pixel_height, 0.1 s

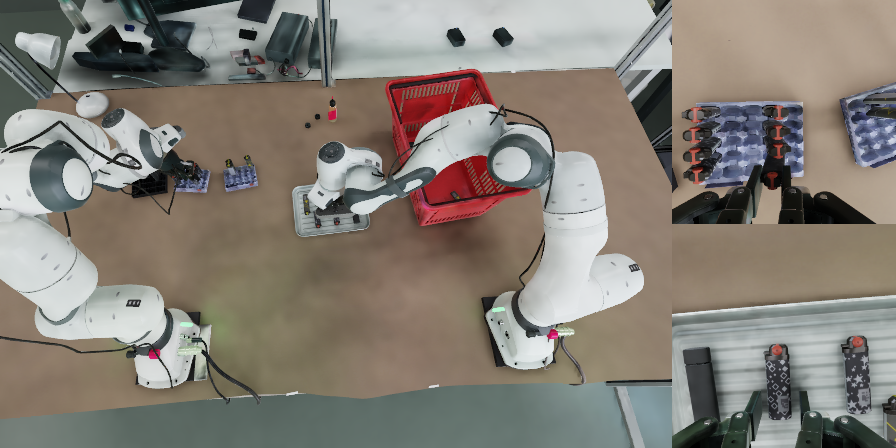R -16 1149 561, 0 100 0, -100 0 -8, 36. L -524 1092 667, 18 98 9, 98 -18 -5, 20. Camera 1166, -1 91 41, 100 1 0

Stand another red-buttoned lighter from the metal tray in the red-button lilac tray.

R335210017500500500501 L187177074500499500481
